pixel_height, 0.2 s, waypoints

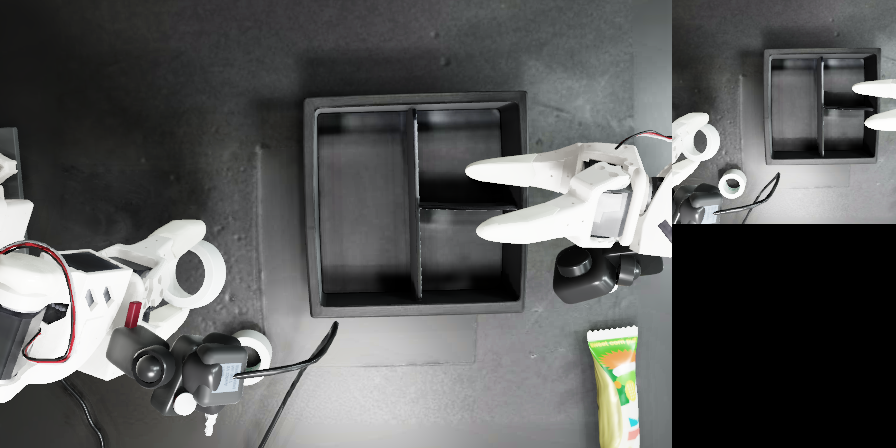R 105 392 -15, -96 28 8, 29 87 40, 64. L -97 438 -86, 31 95 -10, -24 -2 -97, 47. Camera 522, 3 99 -10, 100 -3 0

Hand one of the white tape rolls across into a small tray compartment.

R486193121500500500501 L182282084500500500482
